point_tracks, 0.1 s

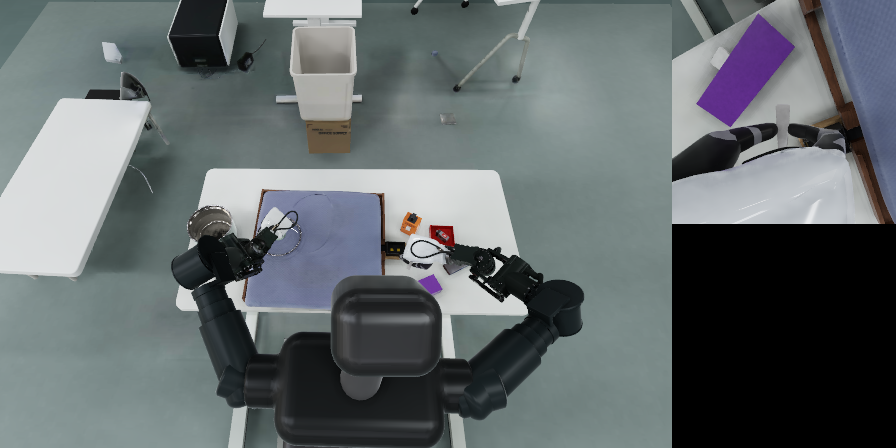R 234 126 1198, 1 50 86, -89 -39 24, 8, tips 9 159 161, 7 186 170, -6 152 121, -27 157 118, -48 161 114. L -195 25 1277, -18 34 92, 67 -65 37, 29, tips 37 124 188, 40 170 194, 43 128 145, 61 132 143, 79 133 137. Camera 1241, -1 -50 -86
0: (416.6, 246.9, 1.094)
1: (414.3, 265.9, 1.195)
2: (405.8, 262.2, 1.201)
3: (0.009, 0.159, 0.161)
4: (0.007, 0.186, 0.170)
5: (-0.006, 0.152, 0.121)
6: (-0.027, 0.157, 0.118)
7: (-0.048, 0.161, 0.114)
10: (279.6, 218.6, 1.166)
11: (283.3, 226.7, 1.286)
12: (272.8, 236.2, 1.268)
13: (0.037, 0.124, 0.188)
14: (0.040, 0.170, 0.194)
15: (0.043, 0.128, 0.145)
16: (0.061, 0.132, 0.143)
17: (0.079, 0.133, 0.137)

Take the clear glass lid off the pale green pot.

0: (416.5, 246.9, 1.094)
1: (413.0, 265.3, 1.196)
2: (407.1, 262.7, 1.200)
10: (279.5, 218.9, 1.169)
11: (280.1, 229.7, 1.284)
12: (275.9, 233.6, 1.276)
14: (0.040, 0.169, 0.194)
